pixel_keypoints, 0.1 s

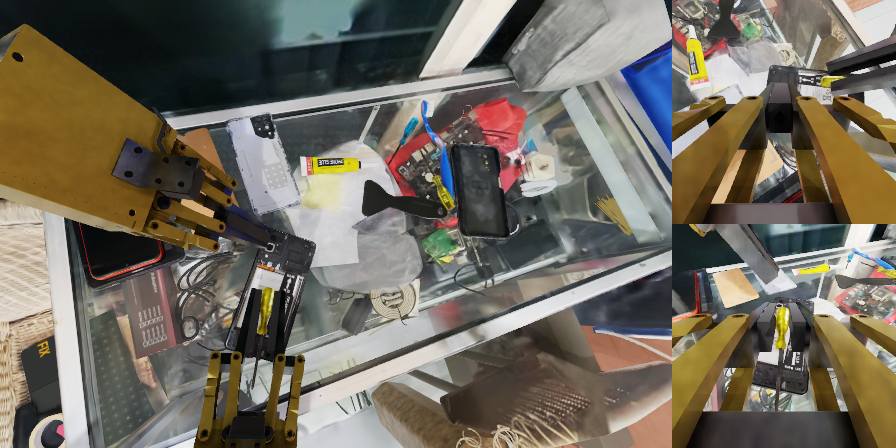R -77 90 339, -3 -71 70, 98 12 17, 13. L -91 12 343, 41 34 84, -15 94 -31, 0. Camera 414, 18 -27 -94

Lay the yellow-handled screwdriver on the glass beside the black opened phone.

R413816491422620496441621489 L317440485414526488418500489
